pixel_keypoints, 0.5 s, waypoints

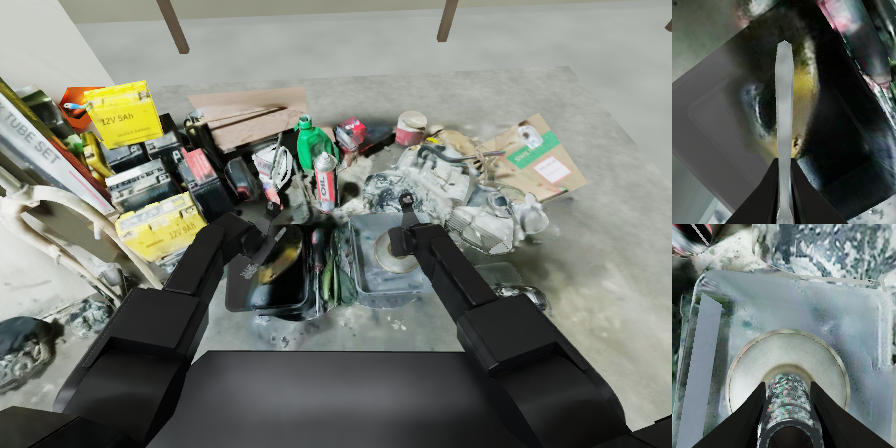R 167 39 772, -10 4 99, 98 -16 11, 34. L -181 71 755, 11 33 94, 86 45 -26, 9. Base. Camera 780, 0 -53 -85

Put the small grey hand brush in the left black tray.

R580529525560529523567527519 L416544568437563559431558556 B500500500
